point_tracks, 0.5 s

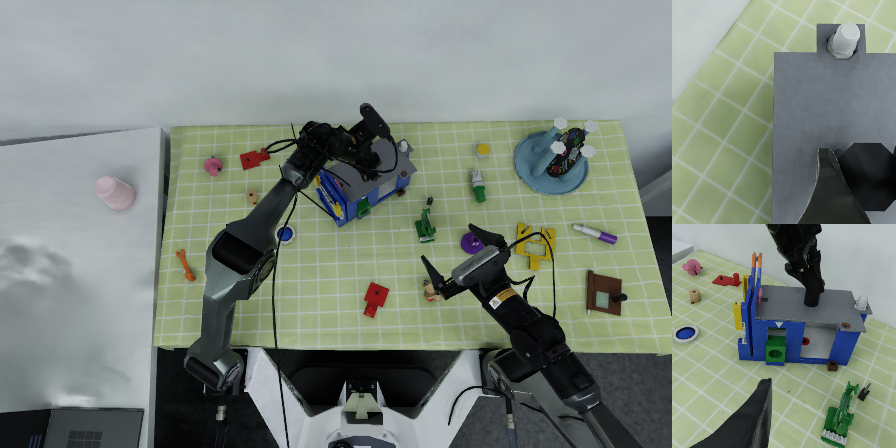R 216 42 782, -44 -61 66, 84 -54 5, 100. L 81 -151 944, 48 1 88, 54 78 -31, 34. Camera 999, -6 -33 -94
0: (494.6, 292.1, 0.703)
1: (424.2, 263.6, 0.779)
2: (477.1, 228.8, 0.785)
10: (347.7, 148.4, 0.839)
11: (378.6, 166.2, 0.936)
12: (365.2, 148.8, 0.952)

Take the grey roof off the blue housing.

0: (494.6, 292.2, 0.703)
1: (424.2, 263.7, 0.779)
2: (477.1, 228.8, 0.785)
10: (346.4, 138.6, 0.802)
11: (377.4, 156.2, 0.900)
12: (366.6, 142.0, 0.913)
